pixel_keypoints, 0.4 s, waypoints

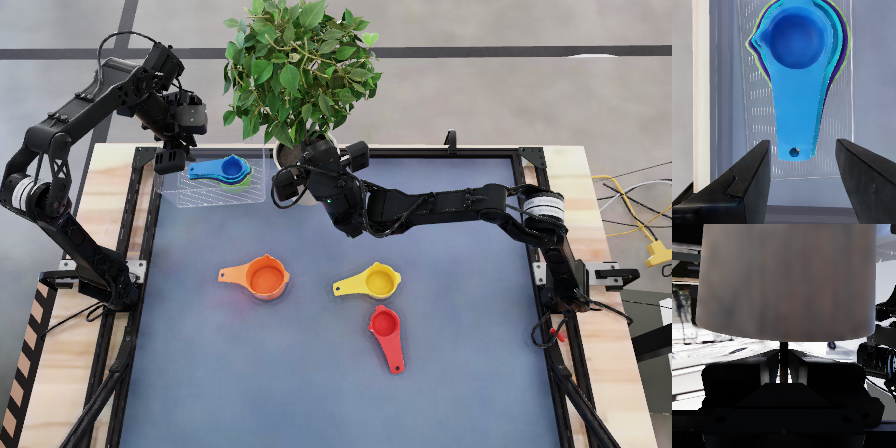R -57 -153 941, -41 -75 51, -91 39 -16, 9. L -310 -156 1049, 25 39 89, 6 91 -41, 33. Camera 1027, 1 -42 -91

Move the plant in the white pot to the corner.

R559416474543345477533349480 L324343500356405501357378499
